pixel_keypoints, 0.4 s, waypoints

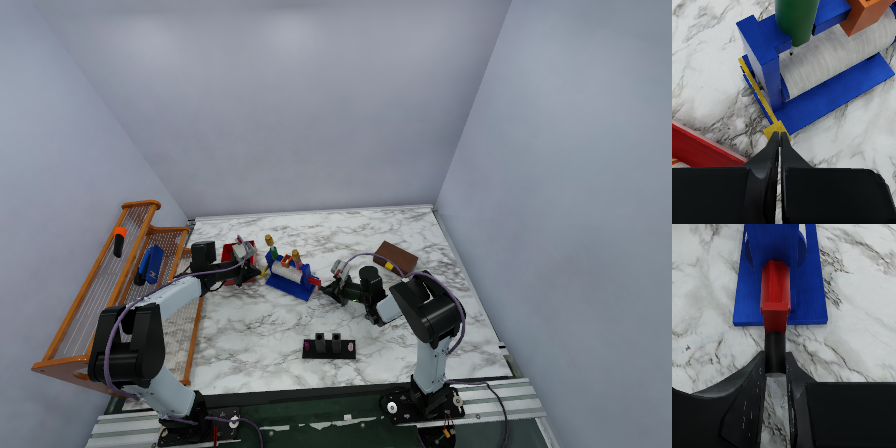R -32 228 920, -88 -12 47, 42 -67 62, 16. L -269 163 919, 73 -9 68, 60 58 -55, 0. Camera 879, -2 -68 -74

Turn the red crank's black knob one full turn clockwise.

R520617479486608486489601476 L389587508424579509421573509
